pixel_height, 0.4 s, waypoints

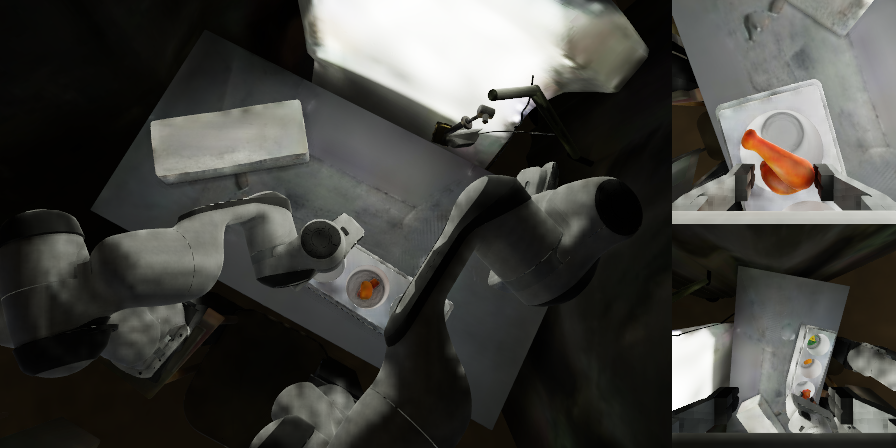R 280 857 142, -17 98 5, -32 -1 -95, 77. L -24 1164 136, 1 100 0, 74 -1 67, 50. Camera 1340, 0 98 18, 100 0 0

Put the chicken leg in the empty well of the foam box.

R501234483500501500501 L327259161499500501494
